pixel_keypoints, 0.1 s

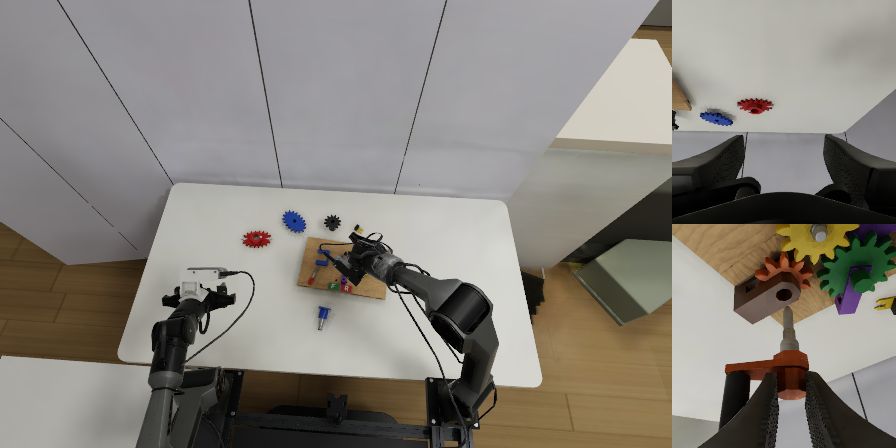R 120 85 1056, 28 5 96, -73 -64 24, 15. L -320 159 945, -4 -23 97, -100 1 -4, 69. Camera 1091, 1 -49 -87

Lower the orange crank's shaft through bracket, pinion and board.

R531541505545546503541540501 L358626500354595500393594500
